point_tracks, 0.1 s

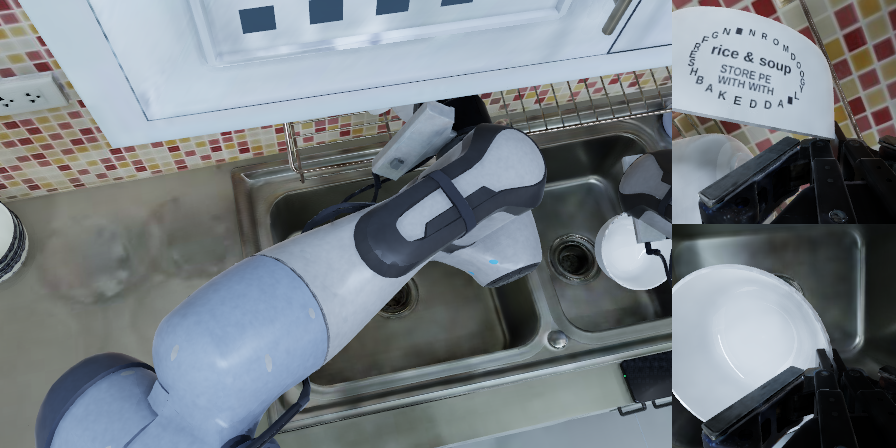R 528 -23 1115, -8 19 98, -11 -98 18, 4. L 131 -247 864, -21 -89 40, 42 -45 -79, 7. Camera 1113, 0 -39 -92
0: (676.4, 195.1, 0.998)
1: (636.7, 217.6, 1.113)
2: (634.0, 204.1, 1.117)
10: (457.2, 115.6, 0.817)
11: (437.2, 36.2, 0.853)
12: (426.4, 49.8, 0.875)

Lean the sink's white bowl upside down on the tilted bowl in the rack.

0: (676.3, 195.0, 0.998)
1: (636.5, 216.5, 1.113)
2: (634.2, 205.3, 1.117)
10: (446.1, 118.2, 0.848)
11: (430.5, 39.3, 0.879)
12: (423.3, 48.1, 0.896)
